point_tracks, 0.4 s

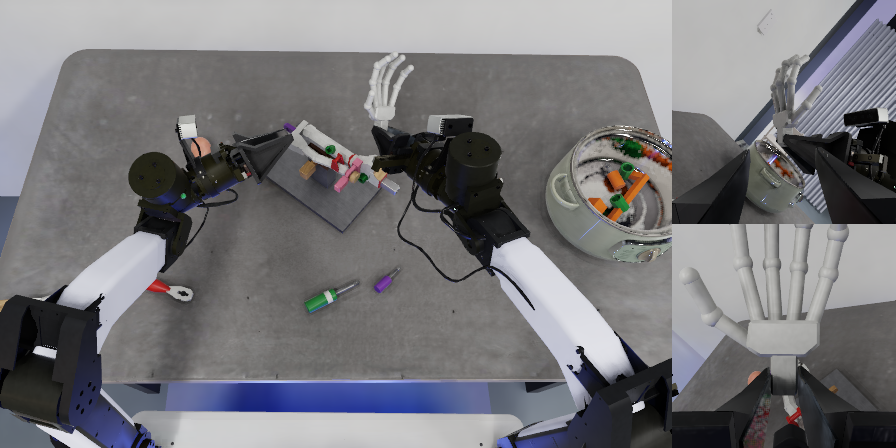R 69 -140 767, -59 -60 54, 75 -16 65, 15. L -77 -125 741, 88 -47 7, 26 35 -90, 41. Camera 928, 2 -43 -90
0: (436.9, 175.1, 0.703)
1: (373.4, 132.3, 0.756)
2: (389.5, 131.3, 0.779)
10: (209.6, 176.6, 0.732)
11: (286.8, 142.9, 0.713)
12: (279.9, 134.8, 0.768)

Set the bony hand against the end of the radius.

0: (438.2, 170.7, 0.703)
1: (397.9, 130.9, 0.789)
2: (409.8, 127.9, 0.792)
10: (216.3, 194.5, 0.738)
11: (297.7, 172.0, 0.756)
12: (281.1, 159.6, 0.802)
